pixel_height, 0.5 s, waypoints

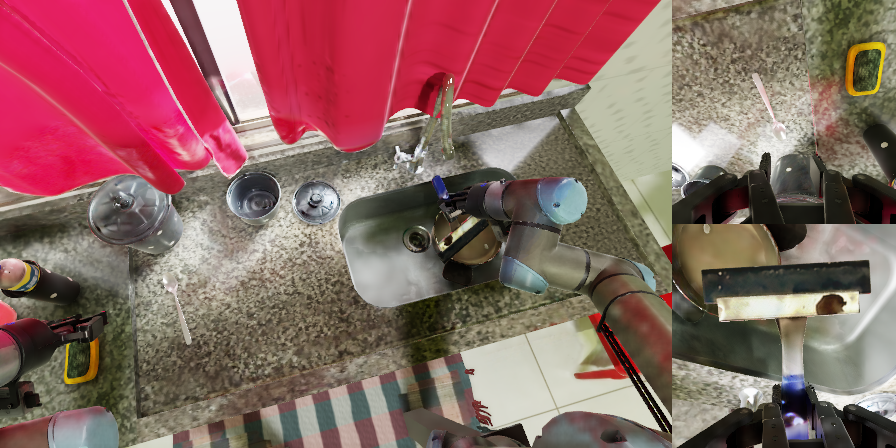R 265 794 376, -33 86 40, -80 -2 -60, 25. L -440 668 83, 4 92 39, -100 7 -6, 42. Camera 919, 0 93 37, 100 0 0

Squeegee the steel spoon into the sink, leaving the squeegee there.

R486175117488467492475 L088320251500500500501
